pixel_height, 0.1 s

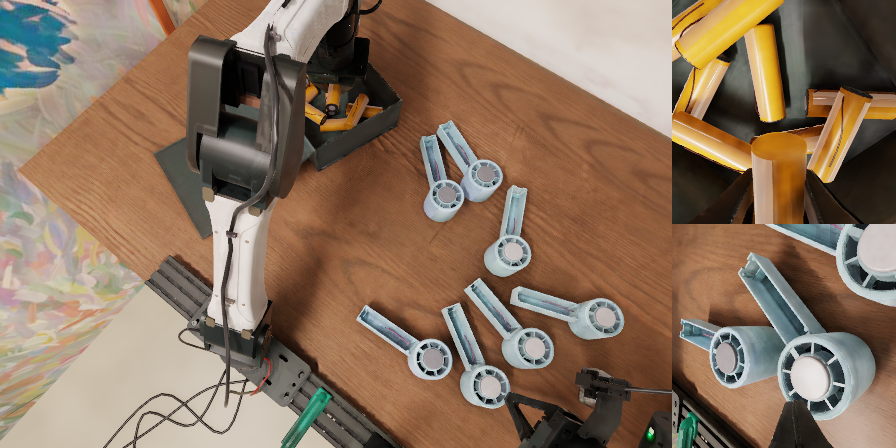R 230 601 -36, -38 73 57, 76 60 -26, 0. L -5 603 461, 0 99 11, 99 1 -12, 21. Camera 704, -1 94 33, 100 1 0

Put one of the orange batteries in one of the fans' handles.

R516402103 L348094124500525498488
